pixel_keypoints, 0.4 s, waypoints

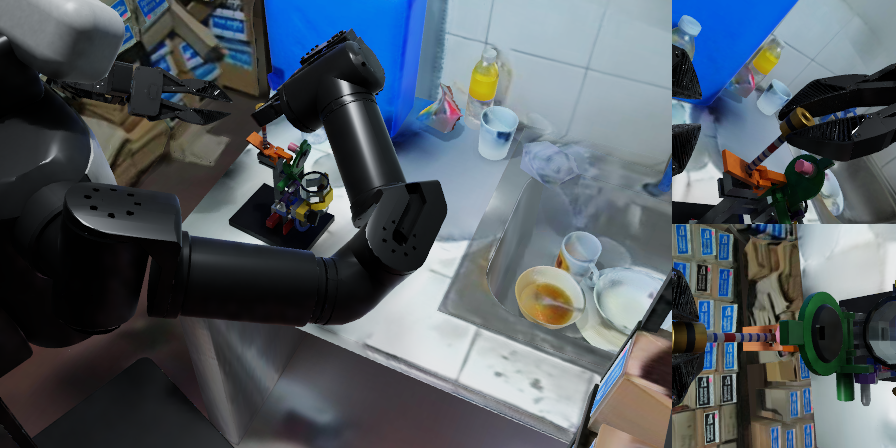R -126 -189 1217, -60 16 79, -55 63 -55, 23. L -197 -207 1271, 92 11 37, -12 99 1, 17. Camera 1068, 0 -65 -76

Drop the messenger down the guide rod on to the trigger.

R467301499439319504415349495 L321308500388341500391310500
